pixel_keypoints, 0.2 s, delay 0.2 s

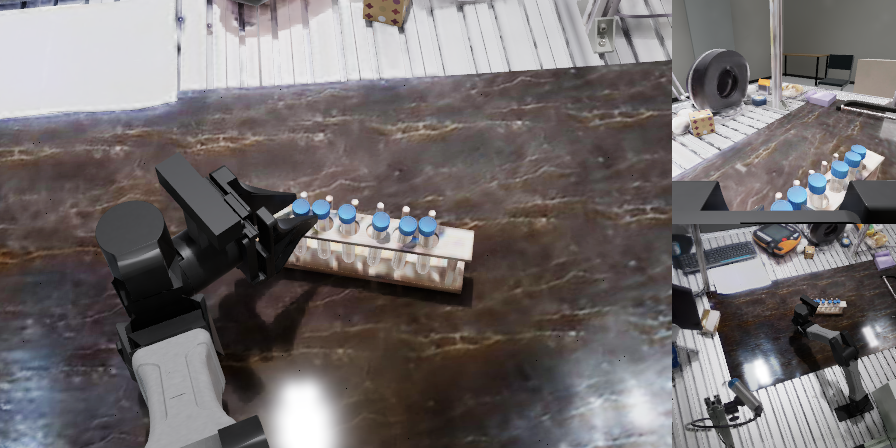R -40 -11 817, 76 -54 36, 65 66 -38, 32. Camera 805, 0 -50 -86

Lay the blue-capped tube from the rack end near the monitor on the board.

R368578501456474493468492508
